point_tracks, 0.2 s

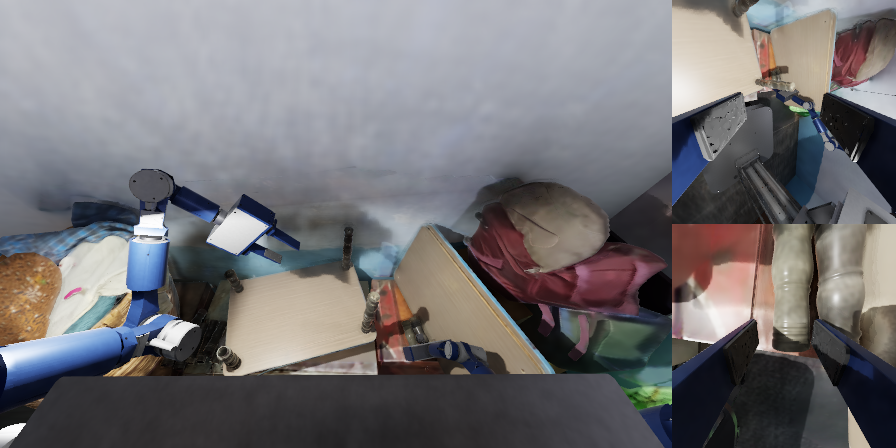R 324 513 930, -3 48 88, 99 -12 10, 52. L -132 73 602, 71 49 51, 71 -51 -49, 71. Base. Camera 953, -1 -70 -71
0: (427.0, 350.2, 0.825)
1: (407.3, 351.7, 0.926)
2: (424.2, 348.5, 0.933)
10: (244.4, 229.8, 0.541)
11: (296.6, 243.4, 0.580)
12: (276.0, 259.1, 0.624)
base: (0.000, 0.000, 0.000)

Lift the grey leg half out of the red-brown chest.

0: (426.4, 351.2, 0.834)
1: (407.0, 352.6, 0.936)
2: (423.6, 349.6, 0.943)
10: (244.4, 229.8, 0.541)
11: (296.4, 243.7, 0.580)
12: (276.1, 259.0, 0.624)
